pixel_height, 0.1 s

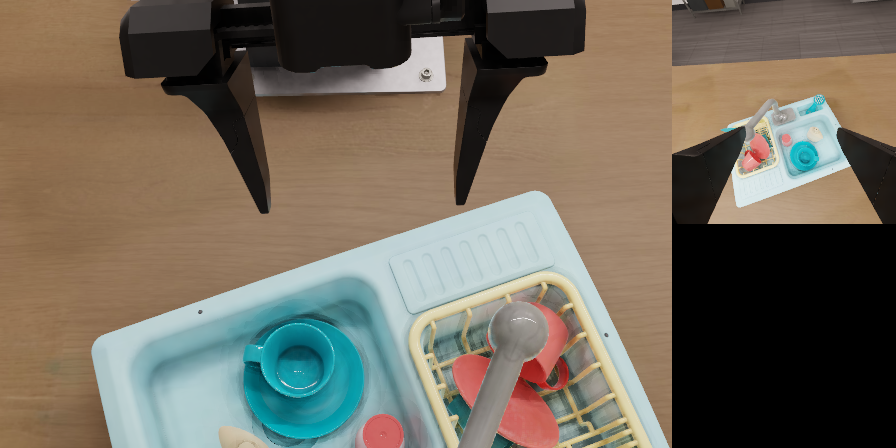R 11 375 164, 7 70 -71, -100 8 -1, 86. Camera 787, 0 93 36, 100 0 0

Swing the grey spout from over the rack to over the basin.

R436269372517507487500
